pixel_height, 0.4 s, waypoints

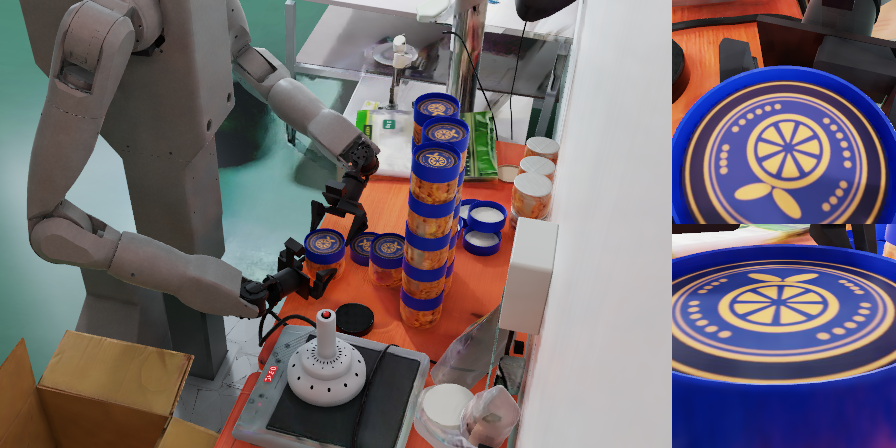R -39 1339 1476, 70 11 71, 71 1 -70, 88. L -14 1286 1516, -39 50 -77, -89 0 45, 89. Camera 1377, 0 64 77, 100 0 0

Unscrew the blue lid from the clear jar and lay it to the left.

R320264038500500500483 L330236091500500500485
